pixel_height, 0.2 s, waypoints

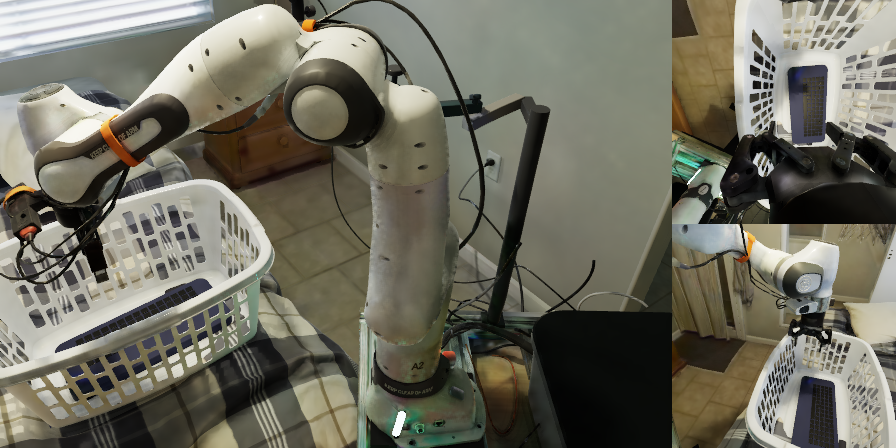R -439 708 808, 1 100 -1, -50 1 87, 85. Camera 980, 0 60 80, 100 0 0

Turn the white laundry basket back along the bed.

R122284269501499500501
